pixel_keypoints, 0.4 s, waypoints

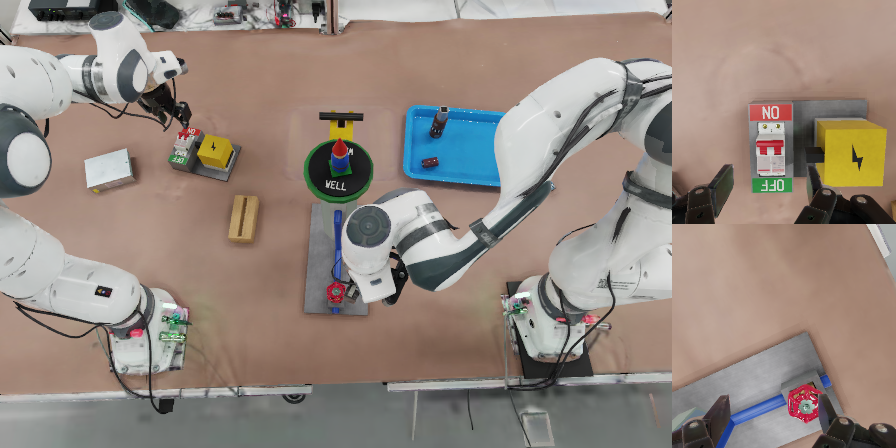R 58 129 966, 1 35 94, -43 85 -32, 72. L -453 -285 1160, 3 36 93, 96 24 -13, 60. Camera 1120, -2 -37 -93

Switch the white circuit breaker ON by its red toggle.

R527562500533554501515610499 L318309488349355490325347488
